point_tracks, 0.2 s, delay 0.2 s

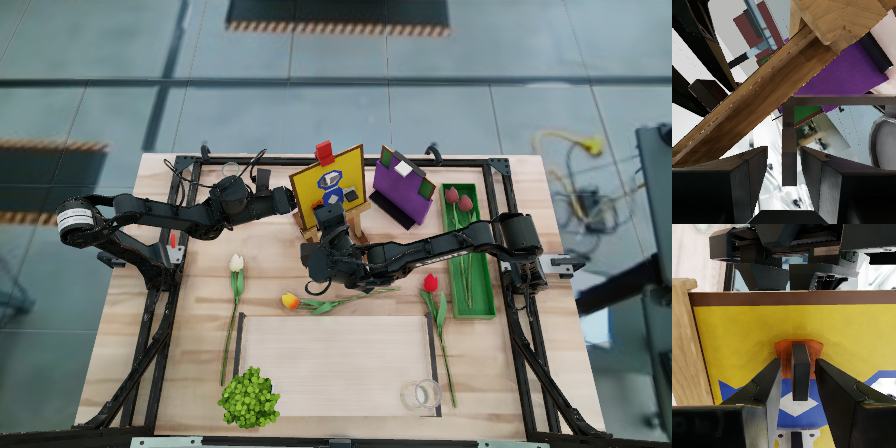R -32 -26 913, -40 -72 57, -9 -59 -80, 21. L -64 -72 957, 94 -27 19, -21 -3 98, 25. Camera 1040, 0 -42 -91
0: (343.8, 252.9, 0.845)
1: (322.8, 217.9, 0.929)
2: (320.7, 206.8, 0.896)
10: (259.1, 207.2, 0.933)
11: (307.6, 194.0, 0.979)
12: (310.4, 193.2, 0.934)

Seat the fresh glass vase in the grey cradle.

0: (346.0, 256.4, 0.839)
1: (324.6, 221.1, 0.925)
2: (322.5, 209.3, 0.889)
10: (254.3, 208.9, 0.931)
11: (302.9, 195.6, 0.978)
12: (305.8, 194.8, 0.931)
